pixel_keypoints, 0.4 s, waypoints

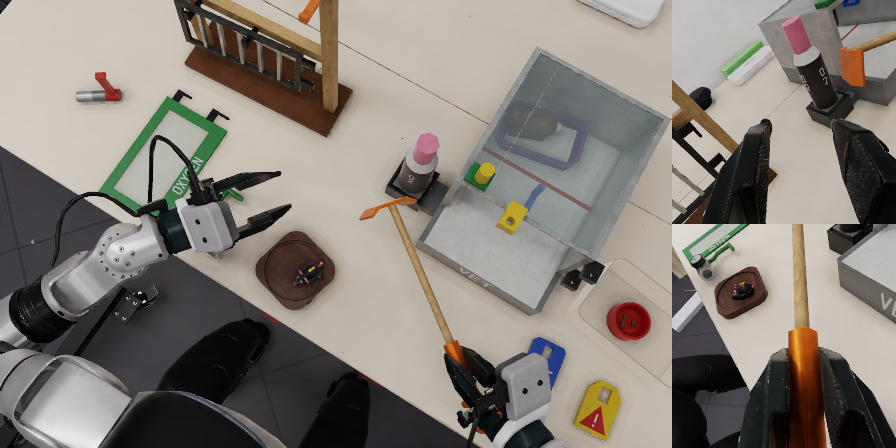R 141 155 719, -49 -61 62, 87 -30 39, 17. L -69 -36 716, 91 -36 22, 31 92 24, 35. Camera 849, 0 -24 -97

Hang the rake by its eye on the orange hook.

R651754552563664526573653524 L354555507459522502447468482
